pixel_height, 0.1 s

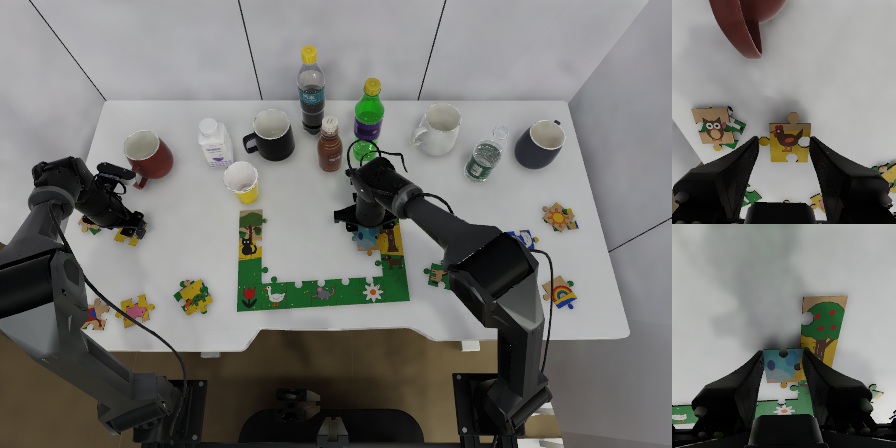R 73 827 346, 2 100 0, 100 -2 5, 48. L -444 813 340, 0 100 0, 95 0 -31, 63. Camera 850, 0 92 40, 100 0 0

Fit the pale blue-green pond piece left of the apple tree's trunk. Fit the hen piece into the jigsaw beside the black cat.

R368228021501500500494 L126228036500500500494
